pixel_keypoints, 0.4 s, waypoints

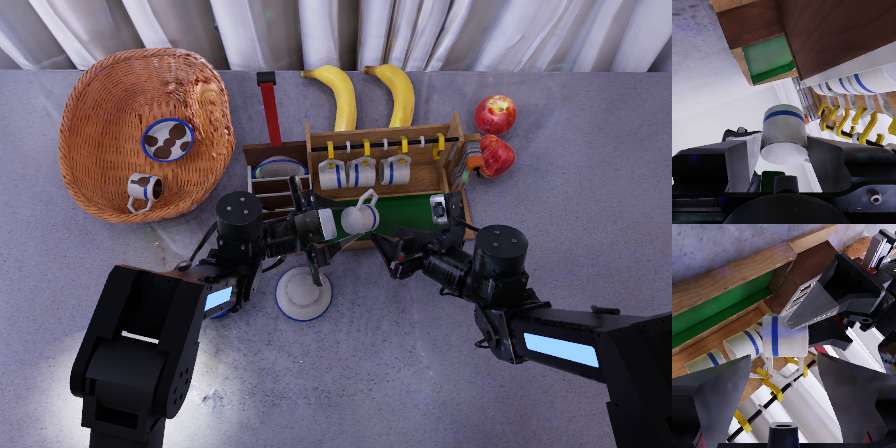R 80 18 748, -71 -40 58, -67 12 -74, 55. L 26 -5 774, 93 -22 29, -24 -97 4, 44. Camera 804, 1 -40 -92

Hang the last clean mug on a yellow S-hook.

R597553525549498525518508524 L443521500514486498517505501
